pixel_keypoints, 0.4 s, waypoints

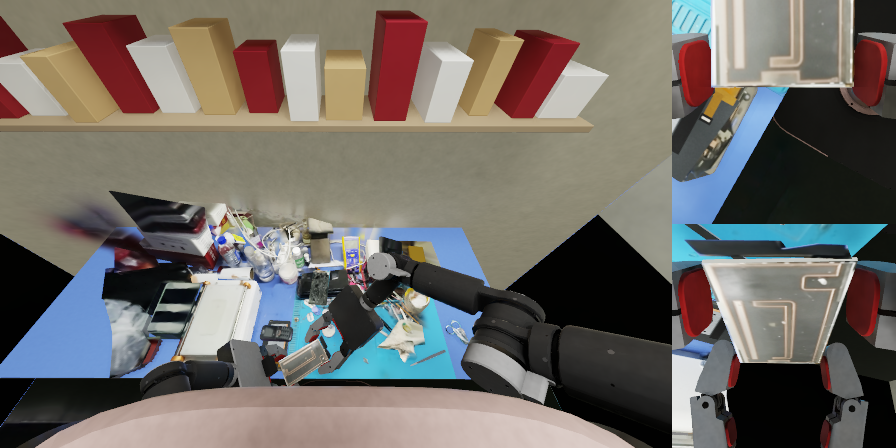R -62 415 732, -55 74 38, 48 66 -59, 74. L -149 458 706, 31 50 81, 47 66 -59, 74. Base. Camera 878, 0 -66 -75

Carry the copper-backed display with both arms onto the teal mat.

R517659502490672498502710506 L450721502473740507463698498 B500500501
